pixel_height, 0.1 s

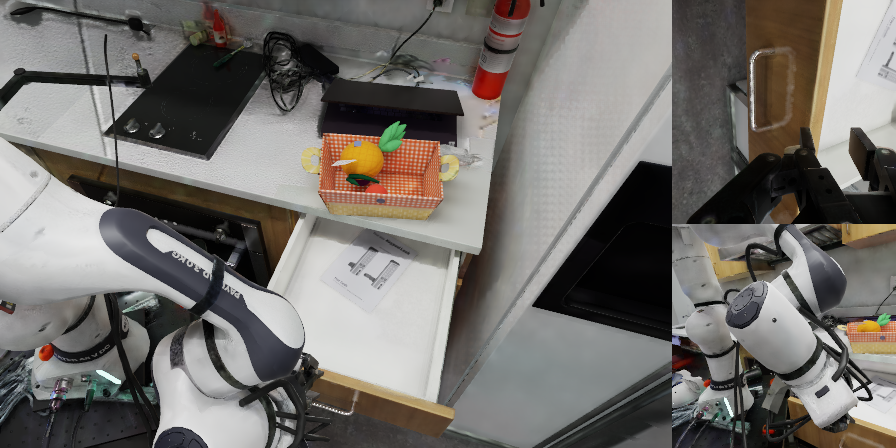R -38 766 247, 32 82 48, 19 -55 82, 33. Camera 985, 0 79 61, 100 0 0

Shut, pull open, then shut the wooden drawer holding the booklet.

R316412163510504497499
